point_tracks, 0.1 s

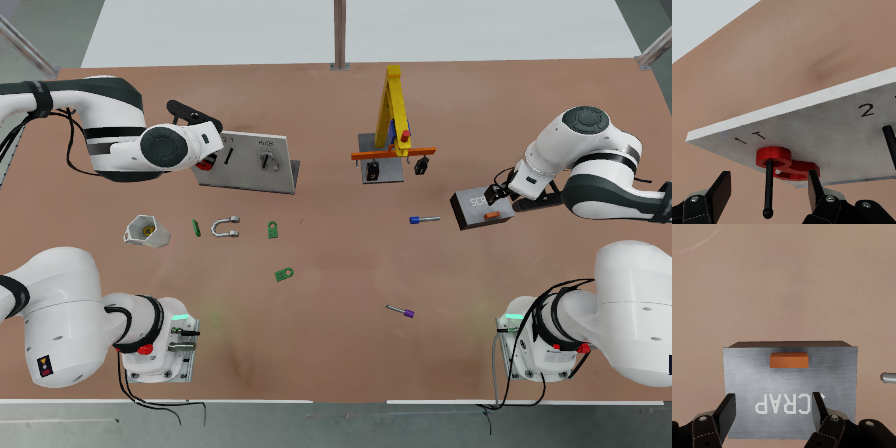R 479 -71 892, 4 35 94, -98 18 -3, 68. L -400 -207 858, -28 -21 93, 87 34 34, 67. Camera 935, -1 -36 -93
0: (523.2, 179.4, 0.779)
1: (515.7, 196.8, 0.893)
2: (486.5, 202.3, 0.890)
10: (185.1, 149.3, 0.746)
11: (208.4, 156.4, 0.873)
12: (176.3, 143.1, 0.843)

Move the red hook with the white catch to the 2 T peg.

0: (523.2, 179.4, 0.779)
1: (515.8, 196.8, 0.893)
2: (486.5, 202.2, 0.890)
10: (187.5, 150.3, 0.766)
11: (209.6, 157.5, 0.893)
12: (177.9, 144.3, 0.862)
